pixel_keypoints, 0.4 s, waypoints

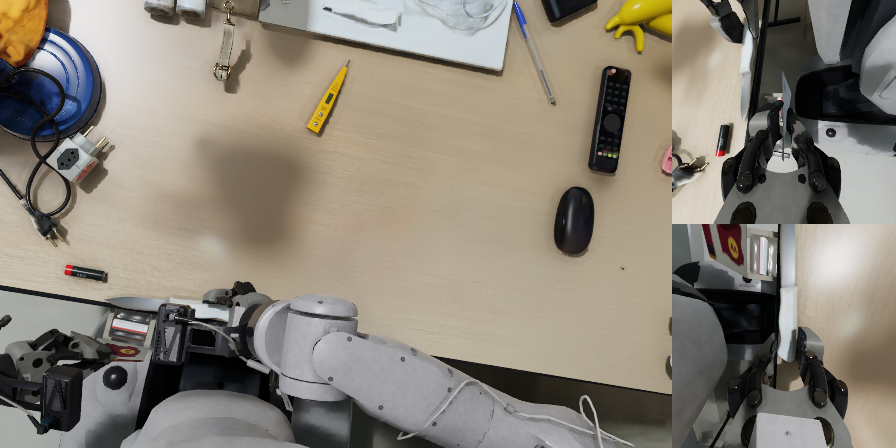R -164 123 828, -61 -3 79, 11 -99 5, 27. L -316 177 800, 69 -8 72, -13 96 23, 4. Camera 857, 17 2 -99

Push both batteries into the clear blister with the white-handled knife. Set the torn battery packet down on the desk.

R425648481381638484381617482 L150740497249708495248689495
